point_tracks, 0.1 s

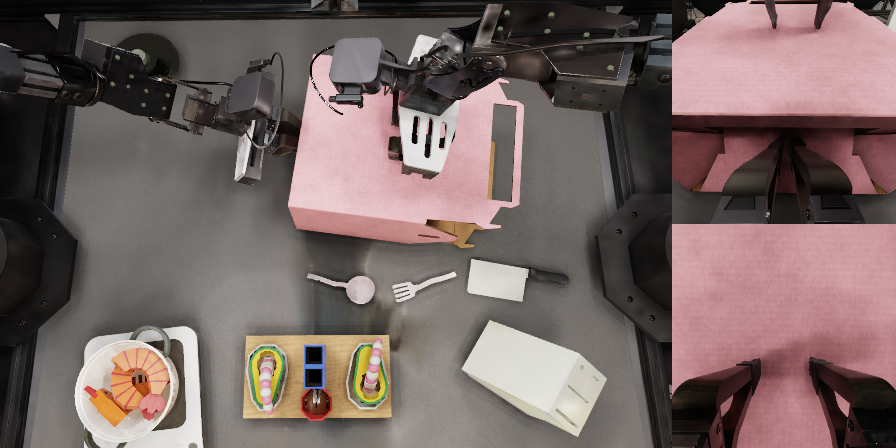R 75 -105 605, -25 20 95, 12 -96 23, 38. L -24 -111 688, 90 21 38, -12 96 -24, 0. Camera 698, -1 -24 -97
0: (441.3, 95.8, 0.491)
1: (394.6, 160.8, 0.598)
2: (398.9, 117.7, 0.611)
10: (234.9, 120.9, 0.643)
11: (317.8, 151.9, 0.686)
12: (319.6, 138.7, 0.690)

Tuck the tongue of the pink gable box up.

0: (435.9, 98.1, 0.503)
1: (393.5, 162.1, 0.611)
2: (398.0, 119.5, 0.624)
10: (232.3, 122.2, 0.640)
11: (315.5, 154.0, 0.682)
12: (317.5, 140.8, 0.687)
